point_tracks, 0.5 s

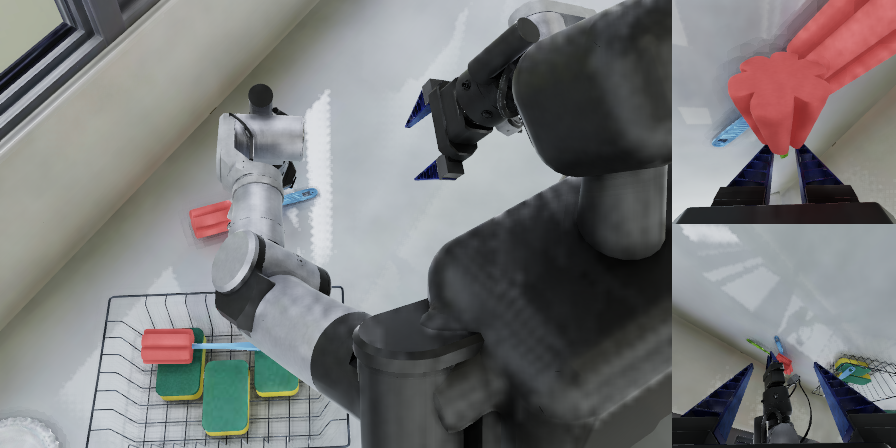R 126 -115 1089, -40 34 85, 13 94 -31, 90. L -138 -88 1271, -12 17 98, -93 -37 -5, 30. Camera 1070, 0 -52 -85
0: (458.2, 114.5, 0.986)
1: (410.5, 119.3, 1.106)
2: (422.0, 182.8, 1.071)
10: (262.0, 158.8, 1.154)
11: (248.0, 171.0, 1.270)
12: (273.2, 181.0, 1.272)

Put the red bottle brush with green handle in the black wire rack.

0: (458.2, 114.4, 0.986)
1: (410.4, 118.8, 1.106)
2: (421.9, 183.0, 1.071)
10: (264.0, 155.5, 1.142)
11: (257.2, 171.5, 1.259)
12: (267.5, 175.6, 1.260)
